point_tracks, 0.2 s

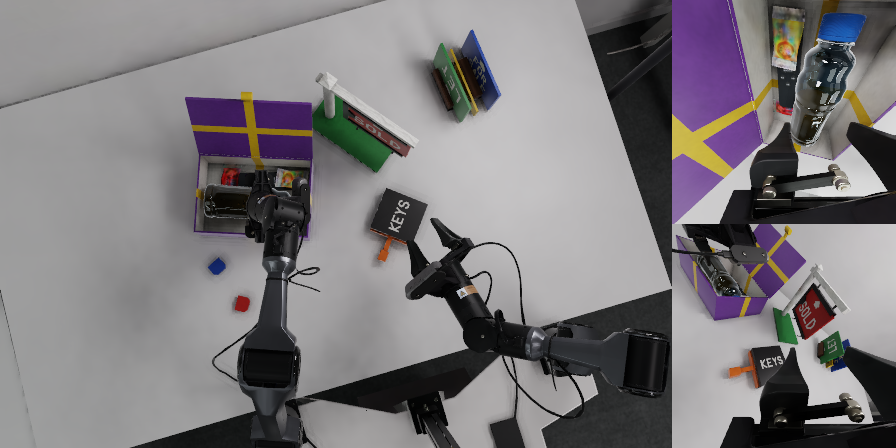R 166 21 1277, -42 -78 47, 61 -62 -49, 61. L -169 -43 1371, -36 -14 92, -2 99 14, 73. Camera 1470, -1 -10 -99
0: (456.0, 287.3, 1.221)
1: (410.0, 247.9, 1.297)
2: (439.0, 221.5, 1.257)
10: (268.6, 209.6, 1.260)
11: (252.4, 225.4, 1.377)
12: (252.5, 179.7, 1.365)

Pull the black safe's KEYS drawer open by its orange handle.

0: (456.0, 287.3, 1.221)
1: (409.7, 248.1, 1.297)
2: (439.1, 221.3, 1.257)
10: (271.5, 218.5, 1.247)
11: (265.0, 226.5, 1.372)
12: (260.2, 182.1, 1.348)
